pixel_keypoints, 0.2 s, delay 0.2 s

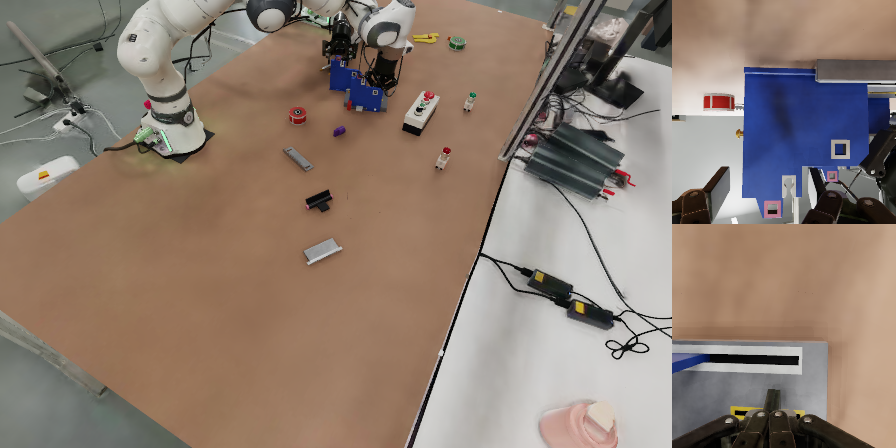R 158 -500 1421, -14 51 85, 98 17 6, 0. L 9 -618 1406, -9 90 -42, 100 9 0, 67. Camera 863, 6 -60 -80

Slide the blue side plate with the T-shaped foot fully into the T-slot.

R548269506537309505542311505 L501222499508255498486251500
